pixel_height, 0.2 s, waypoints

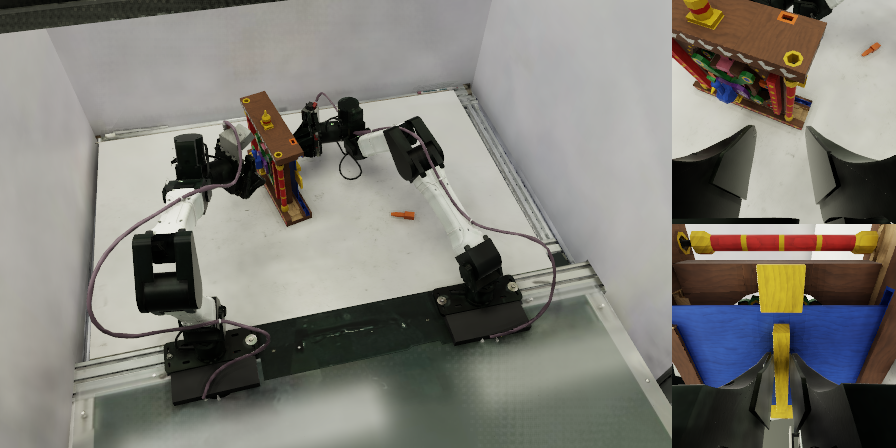R -128 1035 1085, -98 1 -18, 1 100 1, 14. L -193 941 896, 63 34 70, 75 0 -67, 50. Camera 1148, 0 78 62, 100 0 0

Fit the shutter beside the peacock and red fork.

R287144113499502501486 L253174207500500500501
